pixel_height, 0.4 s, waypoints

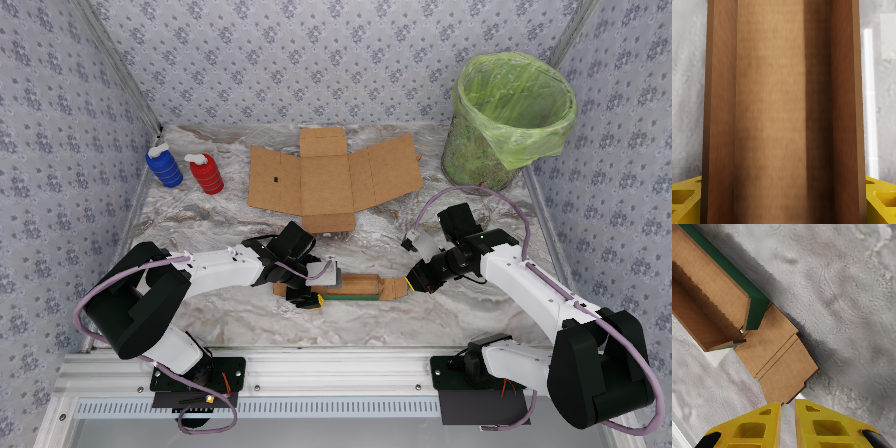R 173 782 308, -48 87 9, 70 32 64, 6. L -47 839 306, 51 86 2, -1 3 -100, 57. Camera 853, -1 87 50, 100 1 0

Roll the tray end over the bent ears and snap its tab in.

R423282065484539518499 L317290012497500503489
